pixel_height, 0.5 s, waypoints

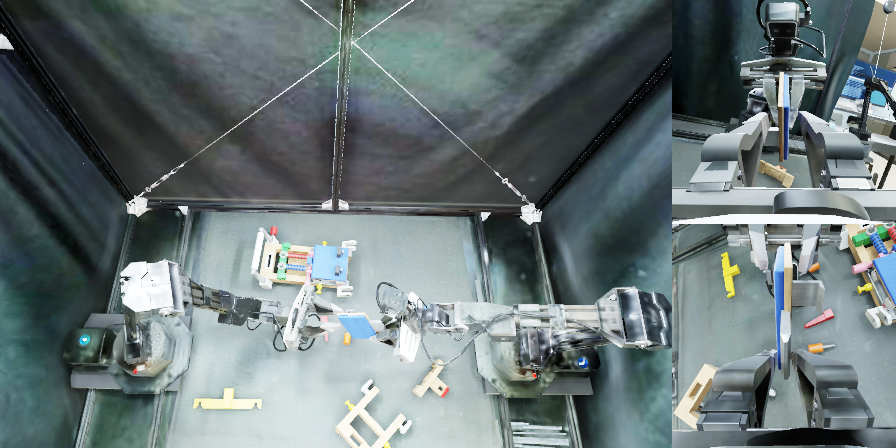R 119 1038 228, -72 69 0, 26 27 93, 11. L 35 1018 257, 94 -27 -19, -26 -26 -93, 28. Camera 1236, 3 90 44, 100 -3 0

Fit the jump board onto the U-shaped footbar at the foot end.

R375335199500500500489 L339318222499500499496
